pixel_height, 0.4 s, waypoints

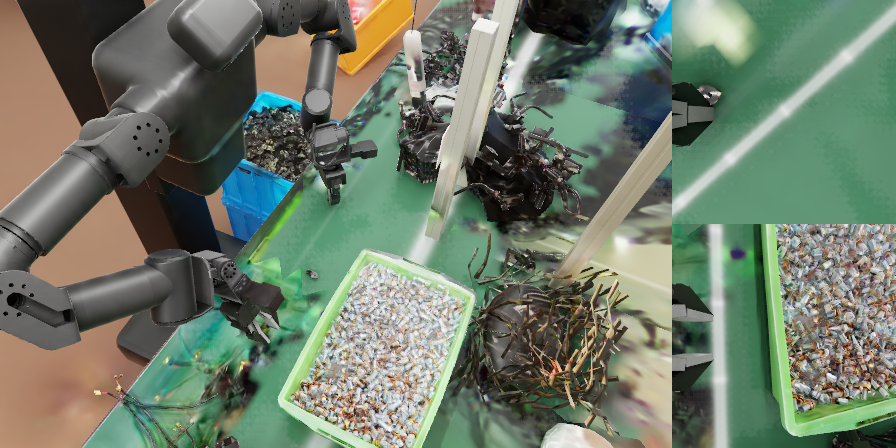R -145 1001 482, 39 90 -18, -50 5 -87, 29. L -6 1118 943, 5 99 -12, 33 -13 -93, 0. Camera 1133, 0 79 61, 100 0 0

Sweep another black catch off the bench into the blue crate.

R267331133500500500499 L330191015502533501500
